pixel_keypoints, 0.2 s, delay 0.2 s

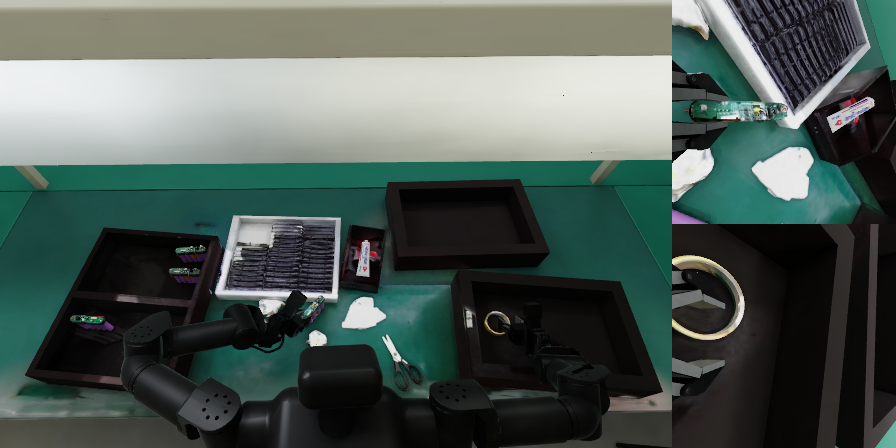R 614 346 1334, -6 -18 98, 100 -8 5, 56. L -110 322 1302, 42 3 91, 76 53 -37, 21. Camera 1337, 0 -57 -82

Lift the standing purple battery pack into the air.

R691667494660645494683642495 L450647494471639496466633492
